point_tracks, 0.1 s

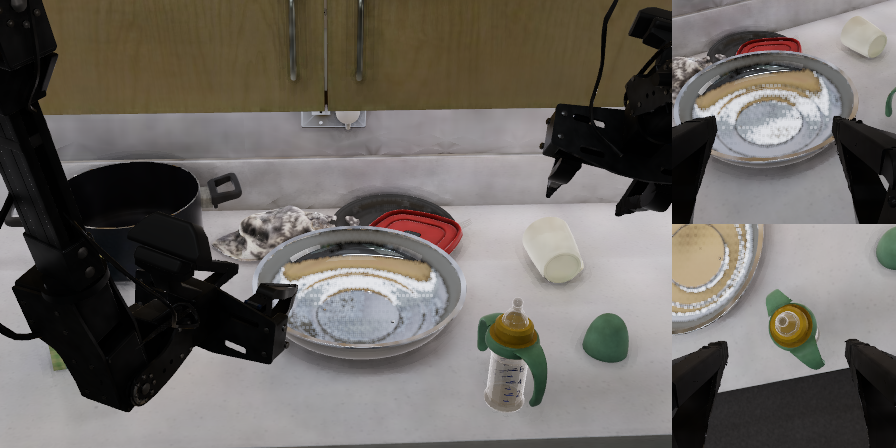R 255 -29 753, -9 36 93, 97 26 -1, 65. L -77 57 747, 44 -31 84, 89 28 -36, 65. Camera 670, 0 -87 -49
0: (643.3, 140.2, 0.641)
1: (546.9, 184.5, 0.753)
2: (628.3, 206.2, 0.752)
10: (186.7, 332.7, 0.645)
11: (296.5, 294.3, 0.731)
12: (224.4, 268.0, 0.762)

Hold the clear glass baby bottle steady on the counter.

0: (627.7, 132.7, 0.656)
1: (536.1, 182.9, 0.766)
2: (616.4, 206.0, 0.763)
10: (212.2, 339.6, 0.658)
11: (323.0, 303.2, 0.737)
12: (253.5, 274.8, 0.773)
